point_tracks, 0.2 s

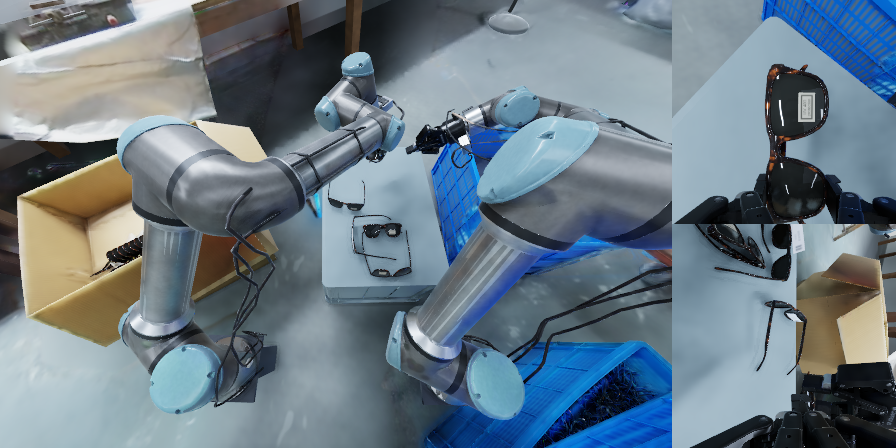R 251 -252 780, -83 27 49, -56 -35 -75, 0. L 142 -254 829, 29 46 84, 58 61 -54, 52. Camera 1129, 0 -45 -89
0: (447.3, 133.4, 0.721)
1: (410.7, 151.7, 0.788)
2: (408.8, 148.1, 0.773)
10: (369.7, 126.6, 0.728)
11: (382.2, 158.2, 0.810)
12: (368.8, 149.3, 0.848)

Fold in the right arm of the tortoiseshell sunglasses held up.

0: (447.3, 133.4, 0.721)
1: (410.7, 151.6, 0.788)
2: (408.8, 148.2, 0.773)
10: (369.9, 125.9, 0.778)
11: (369.4, 152.8, 0.883)
12: (367.2, 146.3, 0.895)
